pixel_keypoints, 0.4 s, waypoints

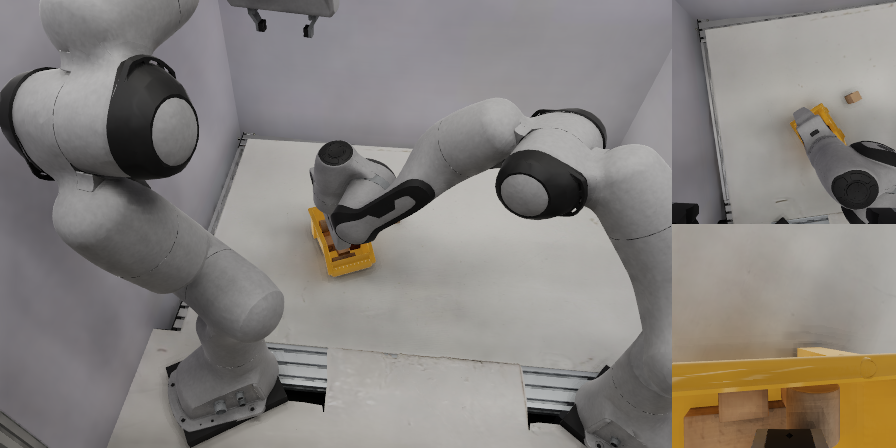R -14 -3 1240, -5 50 87, -30 -83 46, 0. L -94 -360 907, 1 67 74, 97 19 -18, 78. Camera 993, 0 -67 -74

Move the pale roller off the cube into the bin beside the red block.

R494451502493496501490487501 L443121500
